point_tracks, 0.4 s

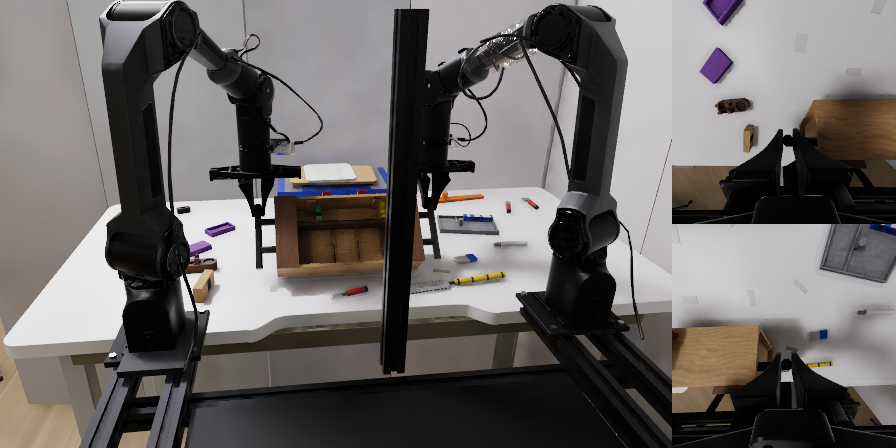R 181 -41 973, 1 92 39, 99 -5 10, 12. L -147 -28 938, -1 92 39, 99 -3 11, 12. Camera 475, 0 -92 -40
0: (432.8, 142.3, 0.927)
1: (420.9, 203.3, 0.972)
2: (436.9, 202.6, 0.975)
10: (254.7, 146.6, 0.891)
11: (266.5, 208.9, 0.940)
12: (249.5, 209.4, 0.936)

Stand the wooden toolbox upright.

0: (429.4, 143.5, 0.946)
1: (421.8, 204.9, 0.981)
2: (431.7, 204.5, 0.983)
10: (254.1, 148.5, 0.910)
11: (263.0, 211.5, 0.947)
12: (252.3, 211.9, 0.945)
